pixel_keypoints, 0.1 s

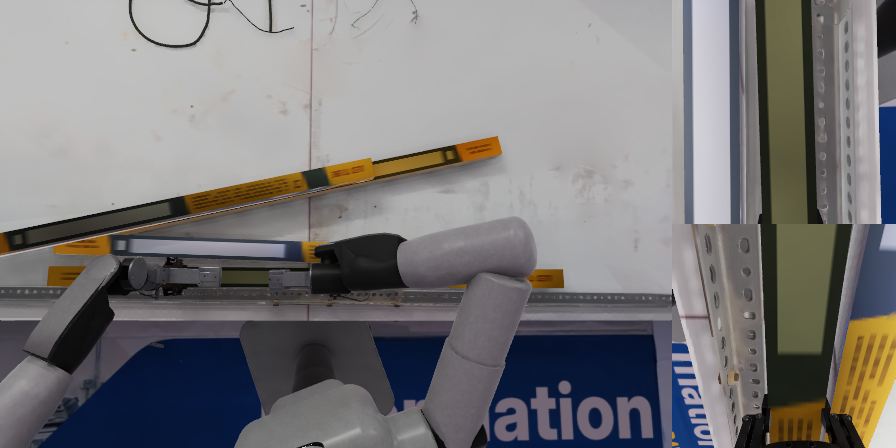R 2 134 1032, 7 13 99, 1 -99 12, 43. L -378 130 1014, 7 14 99, -1 99 -14, 43. Camera 1085, 6 -12 -99

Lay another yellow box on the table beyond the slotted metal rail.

R497580506501597506501564505 L325578505348596505349562504
